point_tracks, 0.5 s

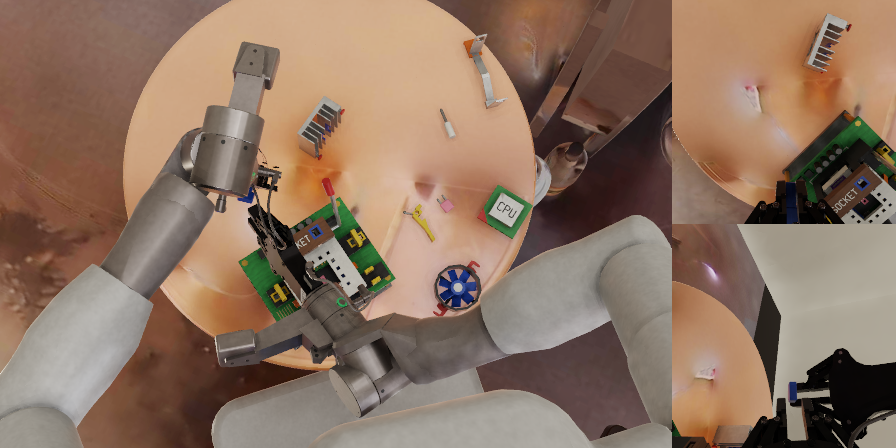R -102 -8 1129, -56 -71 42, 7 -54 -84, 14. L -113 -58 1149, 3 6 100, 98 20 -5, 9. Camera 1304, 0 -23 -97
0: (307.7, 287.2, 1.078)
1: (256.9, 225.3, 1.143)
2: (256.7, 210.7, 1.114)
10: (237.0, 168.3, 1.029)
11: (261.3, 181.8, 1.148)
12: (239.7, 177.5, 1.149)

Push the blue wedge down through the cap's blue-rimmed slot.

0: (305.3, 283.1, 1.081)
1: (255.2, 221.5, 1.146)
2: (254.8, 206.8, 1.117)
10: (235.9, 168.4, 1.029)
11: (256.6, 181.2, 1.148)
12: (241.8, 178.2, 1.149)
